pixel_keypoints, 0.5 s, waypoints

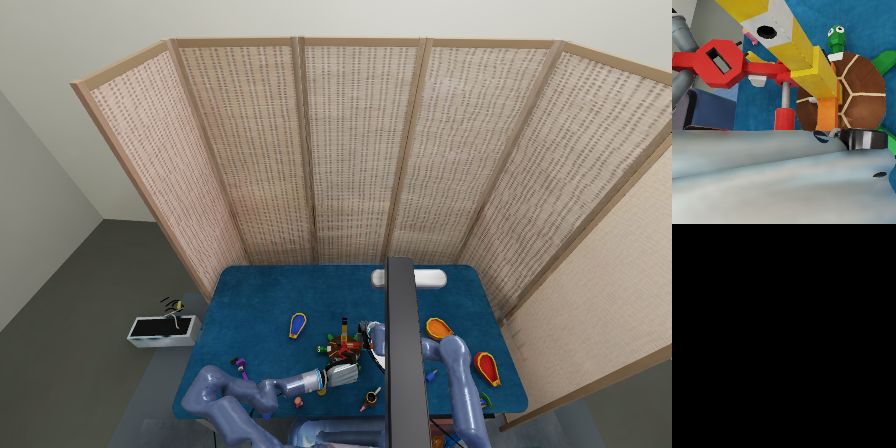R 96 480 1157, -51 84 19, -6 -26 96, 15, tips -32 87 128, -30 126 130, -28 83 92, -42 84 79, -72 97 93. L 31 504 1066, 6 -3 100, 100 7 -6, 13, tips 15 86 121, 13 123 123, 15 85 84, 29 85 71, 58 99 87. Camera 1302, 0 -70 -72

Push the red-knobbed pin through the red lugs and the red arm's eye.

R539644500523681507523676494t500499501i500500500 L507731501511704501506703500i500500500
